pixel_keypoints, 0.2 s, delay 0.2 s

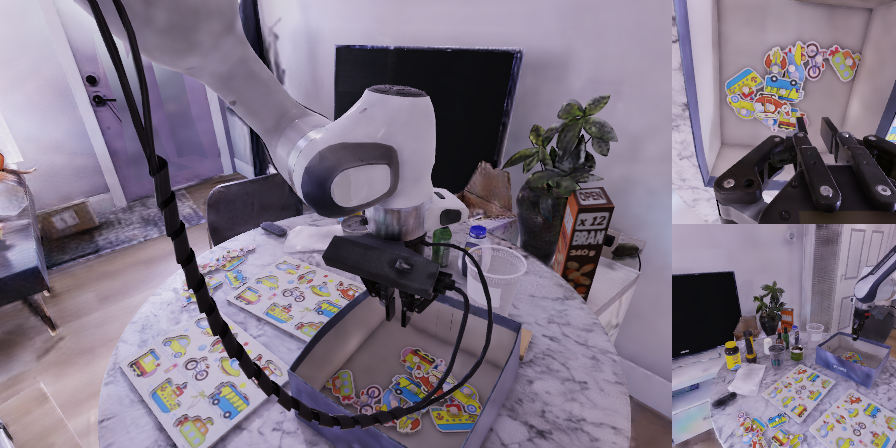R 99 144 599, 9 86 51, -83 -22 51, 23. Camera 599, -6 -88 -48

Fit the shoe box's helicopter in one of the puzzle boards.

R601618604609702594585689590
